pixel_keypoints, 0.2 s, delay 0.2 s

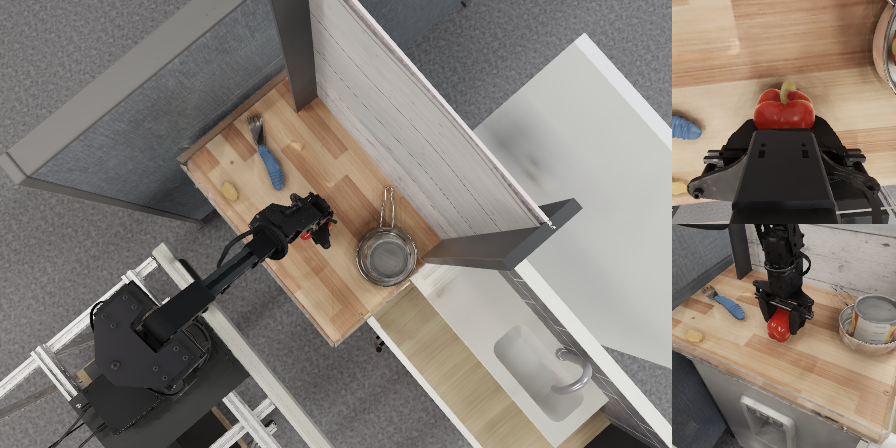R -41 0 830, -1 7 100, 56 83 -5, 40. Camera 860, 1 -6 -100

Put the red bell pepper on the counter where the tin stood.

R471490484462470487487528486
